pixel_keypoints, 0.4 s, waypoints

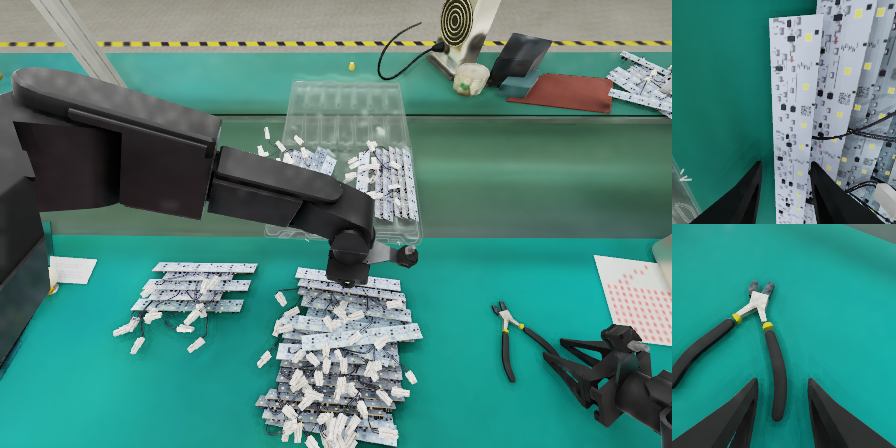R 362 208 484, -34 -17 92, 86 -45 24, 38. L 24 94 553, 0 59 81, -15 80 -58, 37. Base. Camera 544, -1 -50 -87

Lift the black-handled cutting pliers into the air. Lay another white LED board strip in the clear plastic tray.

R819772504707707502734675504 L515519518511595514514551518 B500500500
